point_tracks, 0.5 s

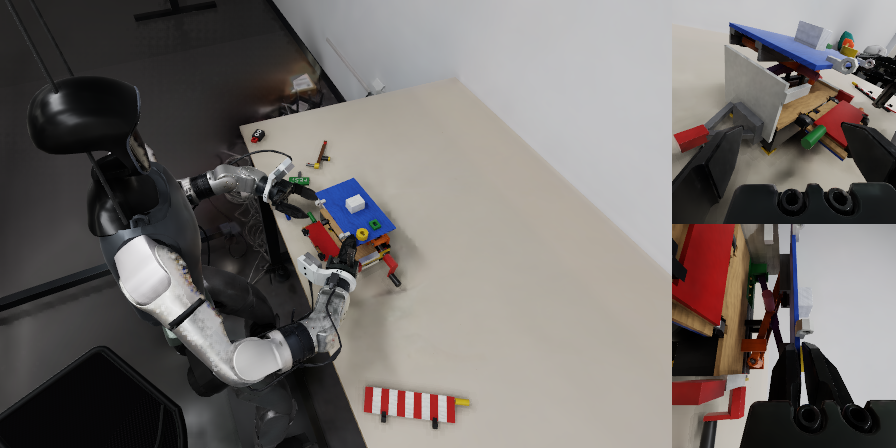R 36 35 853, 26 -75 62, 0 -64 -77, 4. L -61 -43 977, 91 40 -9, -31 52 -80, 82. Camera 792, 0 -64 -77
0: (338.6, 289.3, 0.779)
1: (352.8, 244.3, 0.862)
2: (353.2, 237.4, 0.844)
10: (265.8, 186.4, 0.988)
11: (302.7, 216.9, 0.936)
12: (317.9, 196.4, 1.018)

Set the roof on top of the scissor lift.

0: (337.7, 288.5, 0.780)
1: (352.2, 243.1, 0.861)
2: (352.5, 237.3, 0.846)
10: (265.8, 186.5, 0.988)
11: (302.7, 217.0, 0.936)
12: (317.9, 196.4, 1.017)
